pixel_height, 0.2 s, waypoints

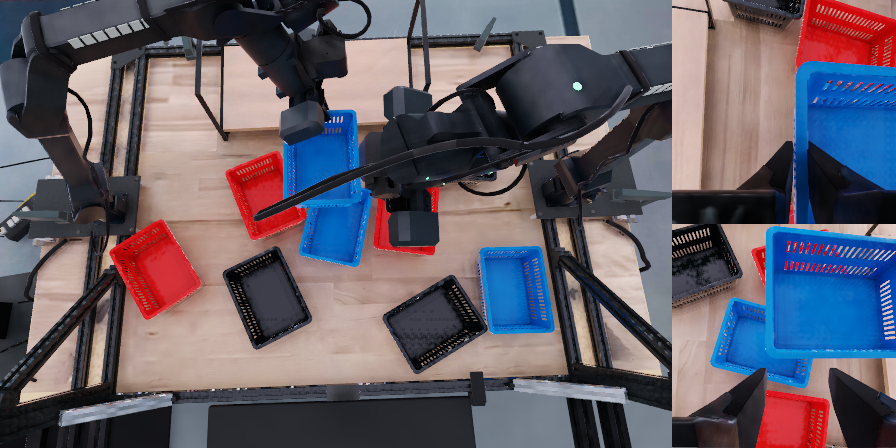R 54 485 188, -50 86 13, -2 -16 99, 34. L -23 547 325, 46 88 -15, 4 -19 -98, 5. Camera 765, -1 97 25, 100 1 0

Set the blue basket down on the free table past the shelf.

R375181279501499499499 L327111219504500499495
